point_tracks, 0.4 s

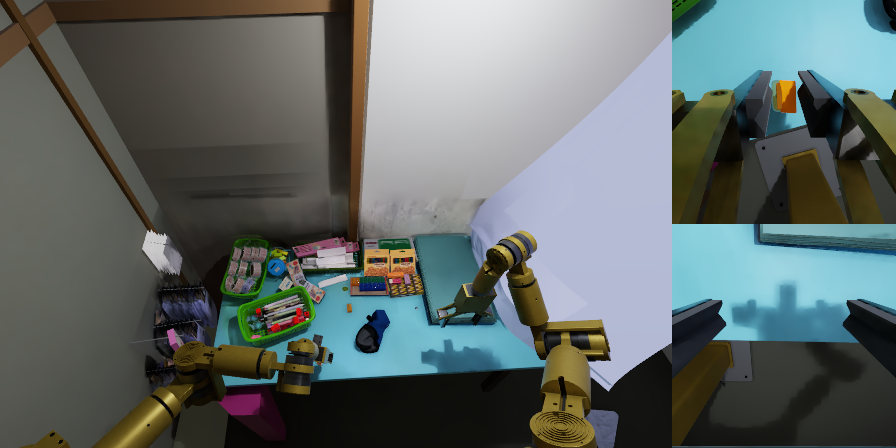R 385 318 1127, 0 63 77, 100 -5 4, 91. L -52 426 1146, 7 39 92, 98 16 -14, 22. Camera 1217, -1 -65 -76
0: (468.4, 307.2, 1.034)
1: (440.2, 325.5, 1.125)
2: (474.6, 323.2, 1.130)
10: (315.2, 354.1, 1.036)
11: (326.2, 357.5, 1.143)
12: (313.6, 354.8, 1.149)

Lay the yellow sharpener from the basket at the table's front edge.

10: (315.6, 357.5, 1.052)
11: (325.2, 360.3, 1.160)
12: (314.8, 358.1, 1.165)
